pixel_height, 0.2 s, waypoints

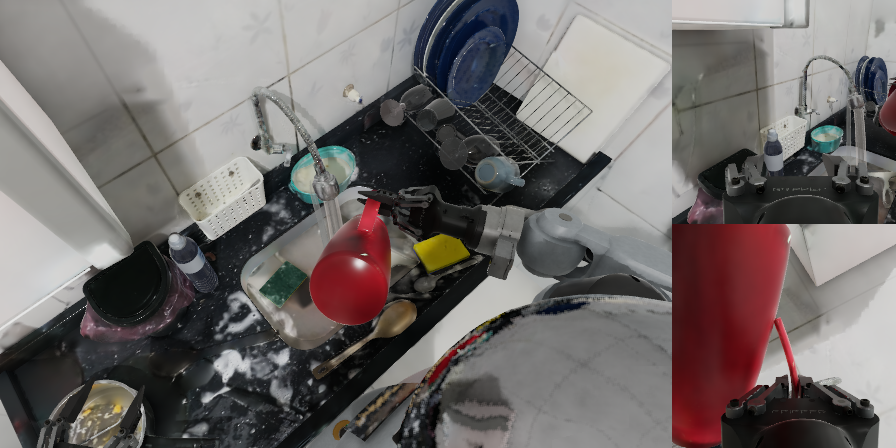R 45 633 378, -94 6 32, 10 -88 46, 11. L -296 640 86, 15 29 94, 99 0 -16, 69. Camera 985, 0 89 46, 100 0 0

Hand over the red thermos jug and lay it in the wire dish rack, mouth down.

R378182355498504499489 L116387344500500500501
